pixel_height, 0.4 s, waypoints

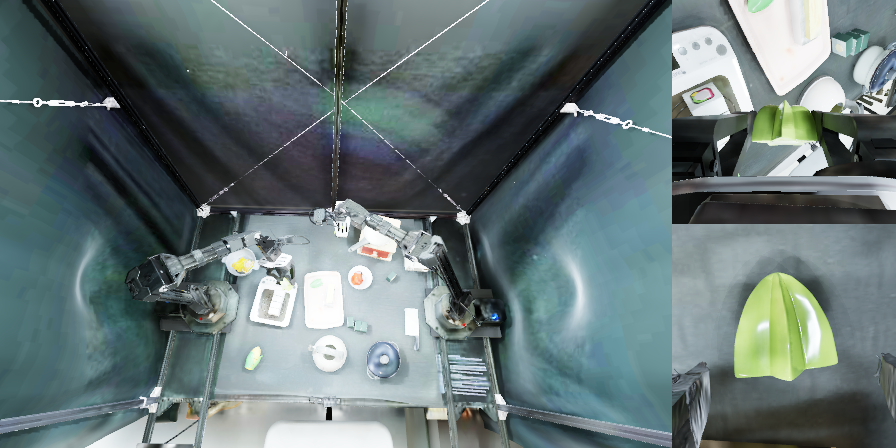R 48 1166 550, -9 99 9, 2 -9 100, 63. L -147 1077 290, 46 77 -45, 76 -60 -25, 43. Camera 1238, 2 90 44, 100 -2 0

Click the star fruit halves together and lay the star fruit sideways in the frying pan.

R340232025497503500501 L288282161500500500493
